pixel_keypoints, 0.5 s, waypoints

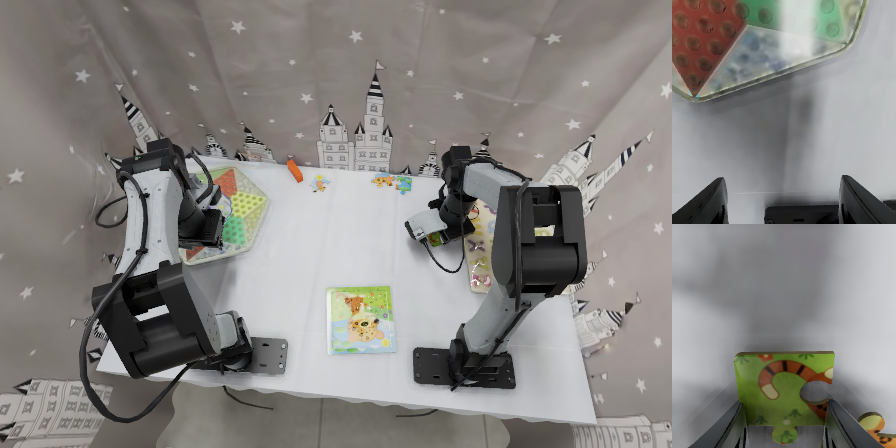R 255 24 910, 0 47 88, -36 -82 44, 39. L -266 41 767, 0 49 87, 100 5 -3, 55. Camera 827, 0 -47 -88

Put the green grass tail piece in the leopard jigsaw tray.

R576497402564551414568520414 L349486499387532499354529499
